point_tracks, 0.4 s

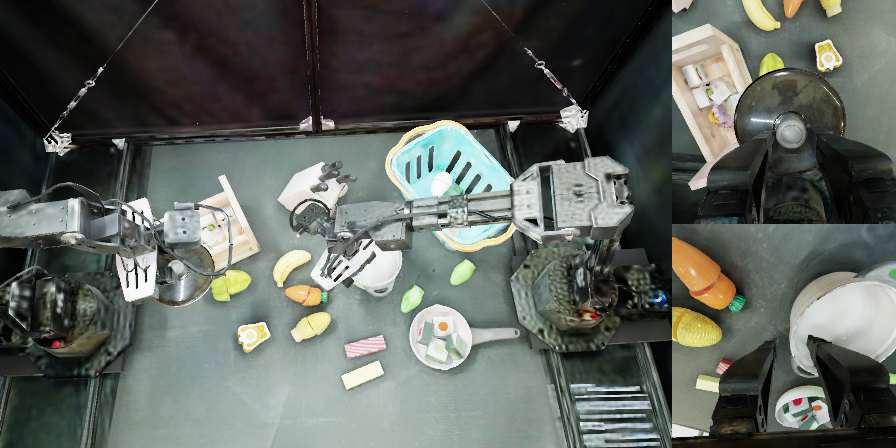R 32 97 953, 5 43 90, 67 -68 29, 26. L -262 72 811, 29 33 90, 20 90 -40, 26. Camera 973, 0 -42 -91
0: (351.5, 250.8, 0.844)
1: (345.0, 283.5, 0.946)
2: (361.0, 266.4, 0.959)
10: (124.2, 246.9, 0.704)
11: (175.0, 282.3, 0.802)
12: (173.0, 255.6, 0.821)

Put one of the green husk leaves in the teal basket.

0: (373.7, 236.0, 0.807)
1: (367.7, 277.9, 0.902)
2: (372.4, 252.8, 0.925)
10: (124.5, 247.1, 0.704)
11: (175.1, 280.8, 0.803)
12: (173.4, 257.2, 0.819)
